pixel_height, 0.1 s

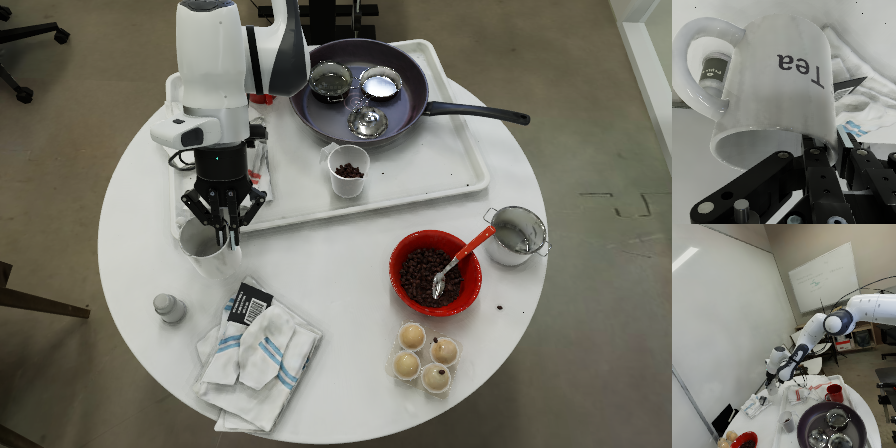R -167 626 292, -2 79 -61, 100 3 0, 10. Camera 769, 1 89 46, 100 -1 0

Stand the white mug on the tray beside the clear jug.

R236234152500498500490
